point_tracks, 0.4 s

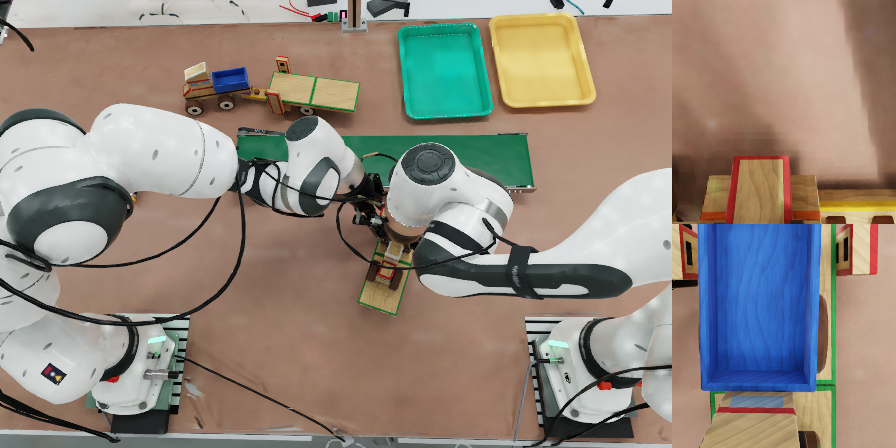R 131 44 861, 3 35 94, 93 34 -15, 32. L 110 -25 992, 49 43 76, 31 -90 31, 31. Camera 1024, -4 -31 -95
0: (404.2, 225.1, 0.749)
1: (385.4, 240.0, 0.865)
2: (408.2, 248.5, 0.857)
10: (358.8, 190.3, 0.901)
11: (383.1, 204.9, 1.000)
12: (377.3, 223.3, 0.984)

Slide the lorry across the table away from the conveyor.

0: (399.9, 236.6, 0.745)
1: (388.9, 251.7, 0.860)
2: (397.1, 256.3, 0.856)
10: (363.0, 198.7, 0.894)
11: (383.5, 223.4, 0.985)
12: (379.7, 230.0, 0.979)
